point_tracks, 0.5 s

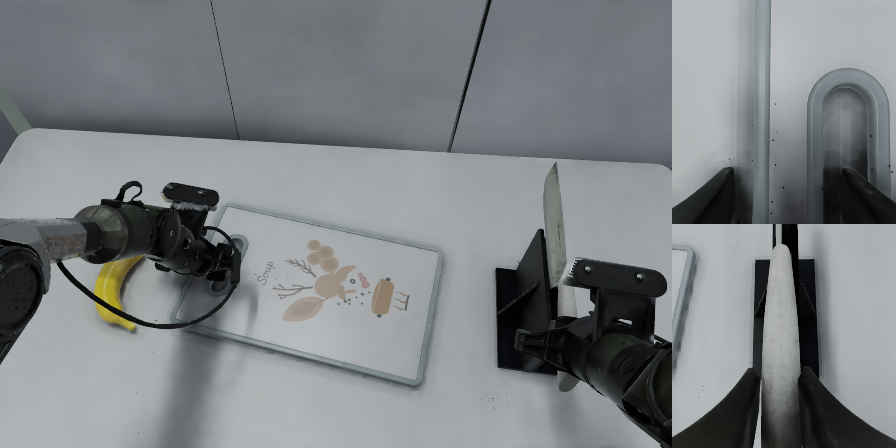R 254 121 585, 8 -1 100, 99 13 -7, 18. L -197 60 810, 9 25 96, 97 20 -14, 55. Camera 710, 0 -58 -82
0: (615.8, 363.9, 0.466)
1: (549.3, 331.7, 0.587)
2: (584.8, 336.8, 0.584)
10: (177.0, 246.8, 0.694)
11: (229.7, 268.6, 0.804)
12: (183.7, 258.4, 0.815)

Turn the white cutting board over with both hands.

0: (607.4, 361.4, 0.475)
1: (553.4, 335.0, 0.595)
2: (571.8, 337.5, 0.594)
10: (177.0, 246.8, 0.694)
11: (229.9, 268.7, 0.804)
12: (183.4, 258.5, 0.815)
